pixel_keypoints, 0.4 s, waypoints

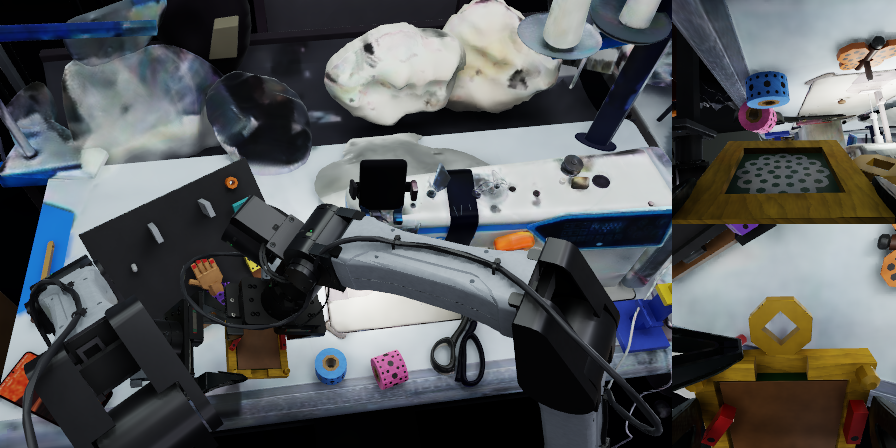R -103 147 754, -41 57 71, 90 10 43, 84. L -140 171 748, 77 21 60, -15 -86 49, 82. Camera 820, 0 -58 -81

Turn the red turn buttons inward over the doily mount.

R455595499395659504454659494 L314676500397641495401734505
